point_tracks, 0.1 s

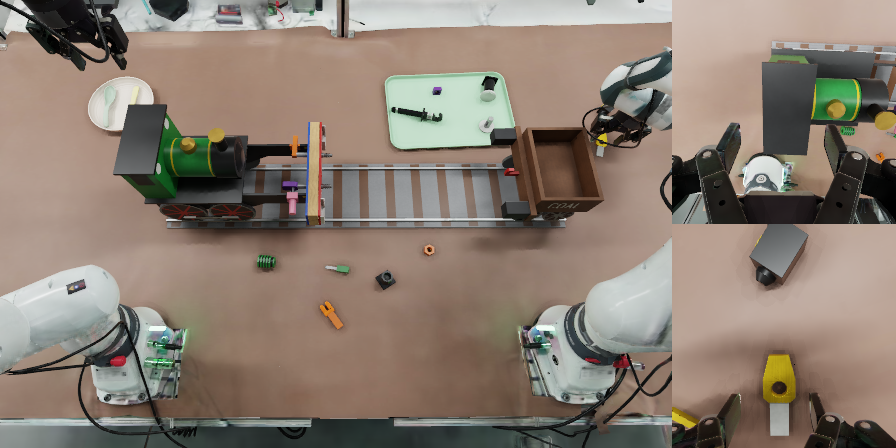R 787 -243 1164, 3 32 95, 96 25 -11, 58. L -432 -294 738, 0 36 93, 100 -3 1, 70. Camera 1039, -1 -35 -94
0: (632.7, 117.2, 1.050)
1: (591.1, 137.8, 1.168)
2: (619.0, 143.7, 1.159)
10: (61.6, 9.8, 0.626)
11: (127.6, 64.8, 0.739)
12: (78.9, 66.2, 0.738)

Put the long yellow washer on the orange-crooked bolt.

0: (631.2, 117.7, 1.060)
1: (590.3, 137.6, 1.179)
2: (617.9, 143.7, 1.169)
10: (61.7, 9.8, 0.626)
11: (127.7, 64.7, 0.739)
12: (79.0, 66.2, 0.738)
